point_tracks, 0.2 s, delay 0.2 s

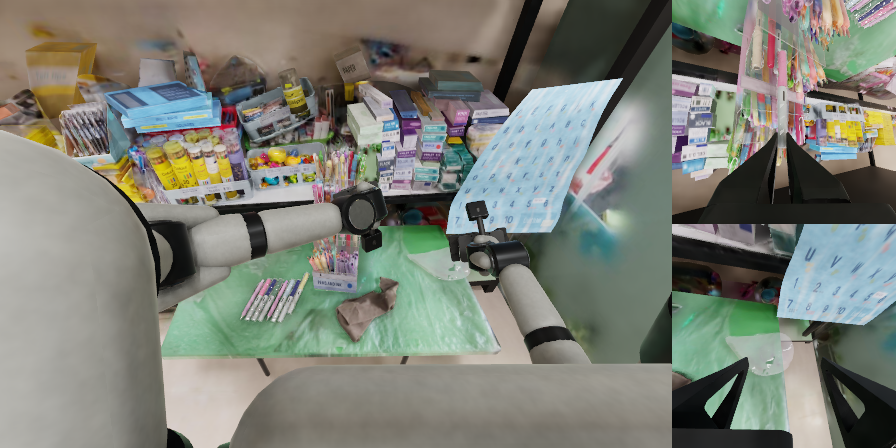R 365 47 800, 17 -8 98, 97 -16 -18, 89. L 21 -52 712, -33 -5 94, -90 33 -30, 10. Base. Camera 781, -2 -70 -71
0: (486.4, 248.6, 0.682)
1: (450.5, 244.6, 0.810)
2: (493.3, 238.4, 0.790)
10: (366.5, 201.3, 0.599)
11: (339.2, 204.3, 0.708)
12: (350.5, 200.5, 0.717)
base: (0.000, 0.000, 0.000)

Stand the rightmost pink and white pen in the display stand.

10: (364.0, 216.2, 0.630)
11: (338.9, 216.8, 0.739)
12: (348.1, 213.5, 0.747)
